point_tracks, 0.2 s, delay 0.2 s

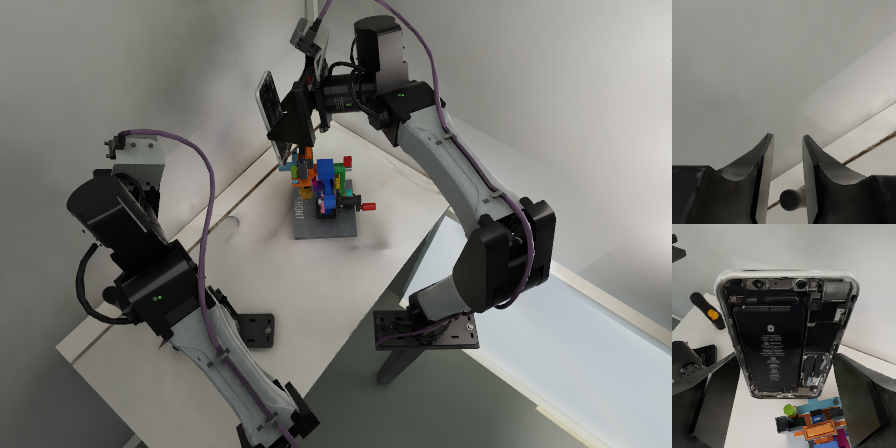R -94 -177 671, -98 1 21, 13 -76 64, 76. L -337 -33 613, -55 -56 62, 78 -7 62, 23. Camera 837, 1 -47 -88
0: (350.6, 113.4, 0.646)
1: (273.1, 135.7, 0.640)
2: (286.0, 102.0, 0.702)
10: (133.0, 249.2, 0.538)
11: (130.4, 201.8, 0.626)
12: (98.4, 202.9, 0.599)

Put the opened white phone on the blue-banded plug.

0: (367.0, 104.2, 0.657)
1: (293.7, 127.2, 0.636)
2: (293.6, 90.6, 0.677)
10: (133.0, 249.2, 0.538)
11: (130.5, 201.8, 0.626)
12: (98.3, 202.9, 0.599)
